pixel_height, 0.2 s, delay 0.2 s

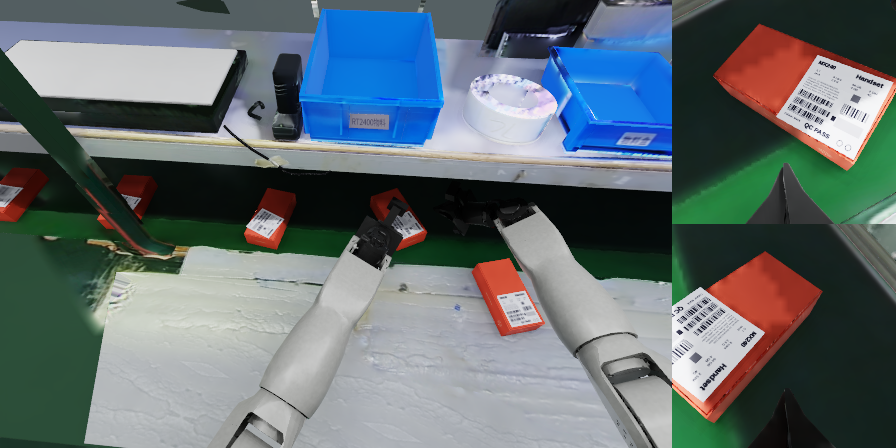R 284 740 563, -63 57 53, 51 -21 84, 0. L 126 734 494, 28 64 71, 84 20 -51, 0. Base. Head 0 55. Camera 826, 0 82 57, 100 0 0

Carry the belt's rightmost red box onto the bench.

R437211081501501500500 L385231080506506497500 B500500500 E500501
